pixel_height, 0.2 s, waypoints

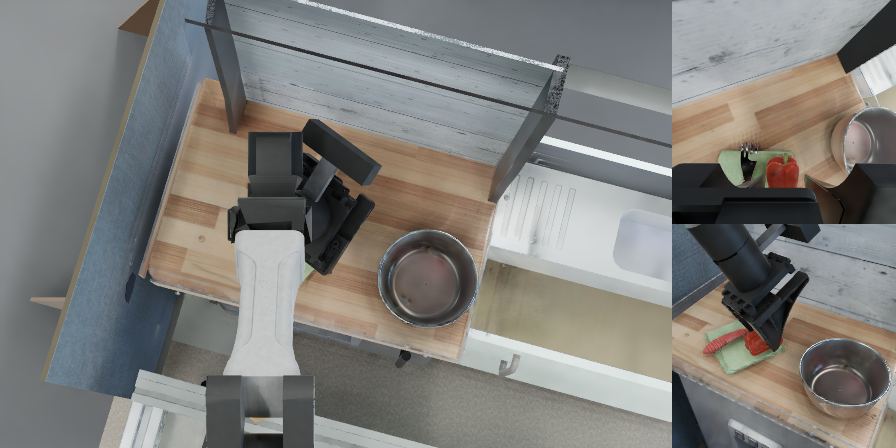R -17 1390 234, 39 89 24, 76 -17 -62, 52. Camera 1422, 0 98 18, 100 0 0

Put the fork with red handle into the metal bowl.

R296239075510500503501
